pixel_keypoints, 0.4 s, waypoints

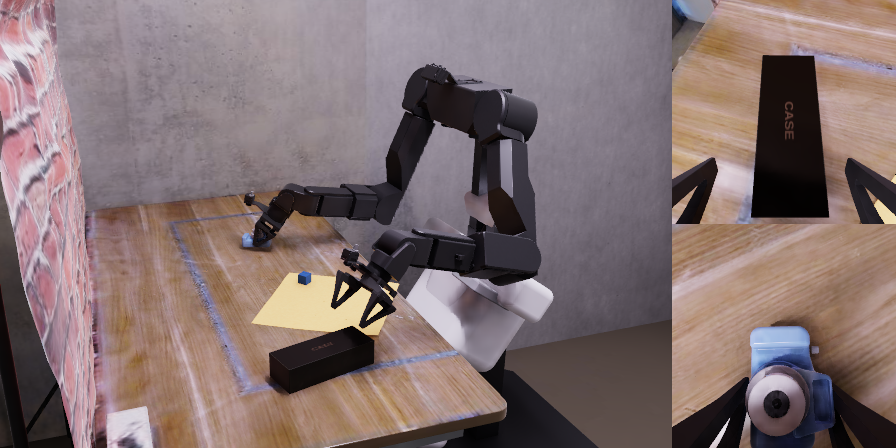R -228 44 2108, -56 74 38, 17 -34 92, 55. L 28 182 1461, -59 80 -13, -56 -29 78, 98. Camera 791, 0 -94 -34

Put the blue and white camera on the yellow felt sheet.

R444466496420513504423508487 L547562500497615502531650499
